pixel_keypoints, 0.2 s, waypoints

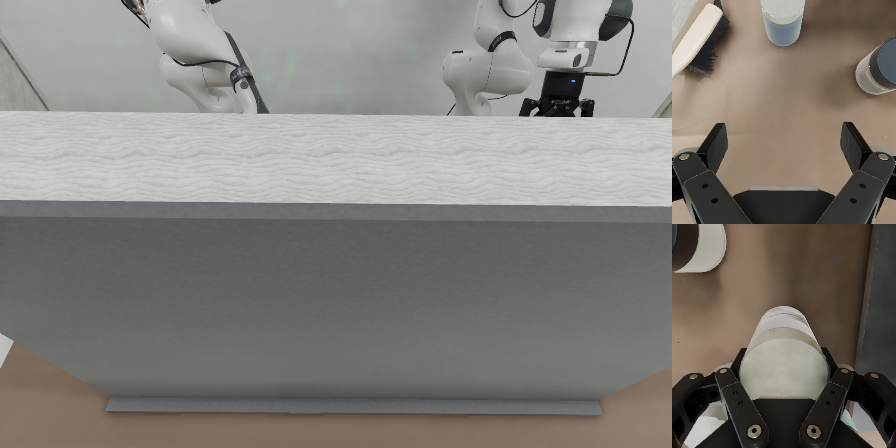R -207 84 904, -1 60 80, -8 80 -60, 77. L 477 -173 897, -1 91 43, -100 -1 0, 88. Camera 879, 1 -60 -80

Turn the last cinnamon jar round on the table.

R400508502412538489407570515 L723303500686386500734386500
